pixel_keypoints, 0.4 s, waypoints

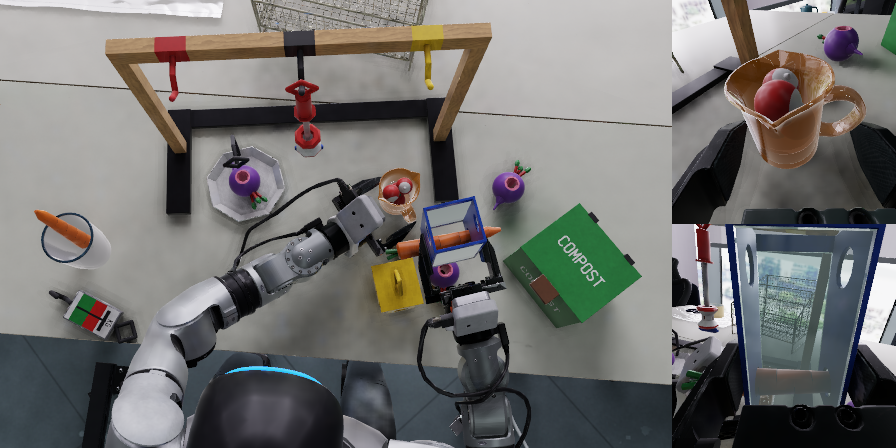R 142 15 781, -23 -97 6, 97 -23 -6, 60. L 89 -31 939, 80 -47 37, 54 83 -12, 72. Camera 927, 0 -25 -97

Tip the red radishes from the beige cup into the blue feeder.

R636659500598523499629514501 L495526499578510499541427500
